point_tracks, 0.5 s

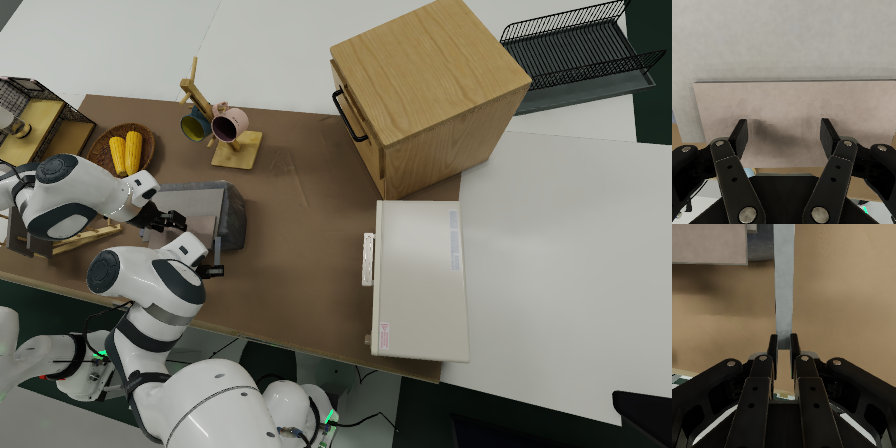R -321 128 832, 14 15 98, 99 -6 -13, 14. L -466 13 899, 16 34 93, 99 -3 -16, 70. Camera 921, -15 -34 -93
0: (187.5, 272.1, 0.714)
1: (208.9, 272.4, 0.834)
2: (220.8, 271.9, 0.830)
10: (142.7, 213.1, 0.788)
11: (187.6, 228.1, 0.892)
12: (159.0, 229.1, 0.906)

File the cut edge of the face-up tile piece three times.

0: (184.7, 281.4, 0.712)
1: (209.3, 277.0, 0.832)
2: (216.3, 276.9, 0.829)
10: (148.4, 212.2, 0.801)
11: (191.8, 226.8, 0.907)
12: (163.3, 227.9, 0.920)
